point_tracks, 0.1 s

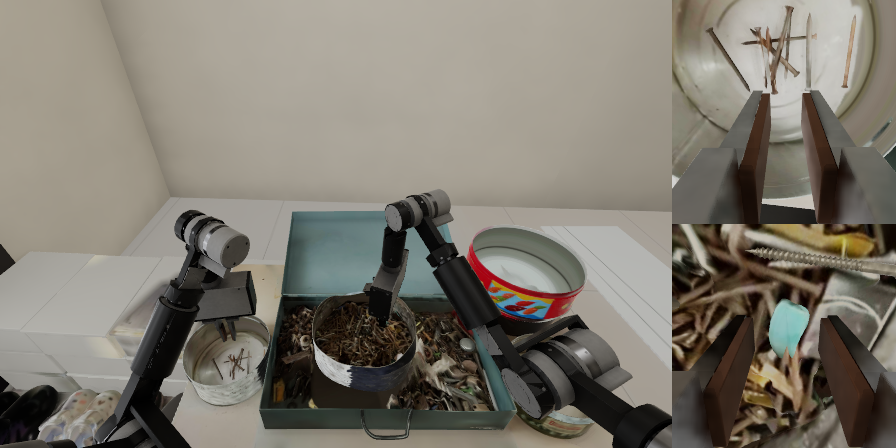R 116 223 765, 1 81 59, 40 -54 74, 27. L -234 242 698, 1 81 59, 99 -9 11, 13. Base. Camera 732, 0 -81 -59
0: (389.1, 282.0, 0.694)
1: (381.8, 324.8, 0.747)
2: (387.5, 309.9, 0.782)
10: (216.6, 297.6, 0.628)
11: (236.6, 333.9, 0.700)
12: (221.2, 335.7, 0.696)
base: (0.000, 0.000, 0.000)

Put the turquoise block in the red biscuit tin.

0: (389.1, 281.9, 0.695)
1: (382.2, 323.7, 0.750)
2: (387.2, 310.7, 0.781)
10: (216.7, 297.7, 0.628)
11: (236.6, 333.9, 0.700)
12: (221.4, 335.7, 0.696)
